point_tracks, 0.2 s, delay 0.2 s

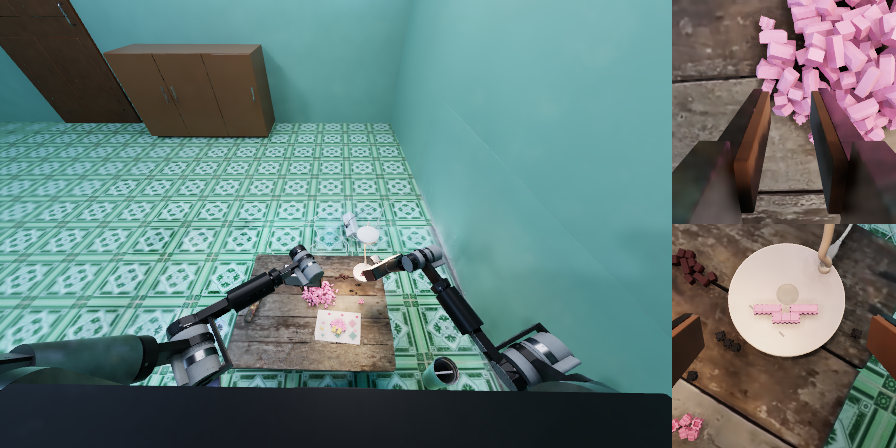R 149 195 969, -26 26 93, 87 -35 34, 74. L -125 271 950, -2 62 79, 100 7 -3, 17. Base. Camera 940, 0 -69 -73
0: (383.9, 267.7, 0.857)
1: (361.9, 274.8, 0.953)
2: (380.0, 265.5, 0.985)
10: (303.1, 276.6, 0.856)
11: (310.3, 289.6, 0.949)
12: (301.4, 288.9, 0.951)
base: (0.000, 0.000, 0.000)

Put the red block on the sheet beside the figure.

0: (384.0, 267.7, 0.857)
1: (361.8, 274.8, 0.952)
2: (380.0, 265.4, 0.985)
10: (295.1, 260.9, 0.879)
11: (302.8, 273.1, 0.979)
12: (294.3, 274.0, 0.975)
base: (0.000, 0.000, 0.001)
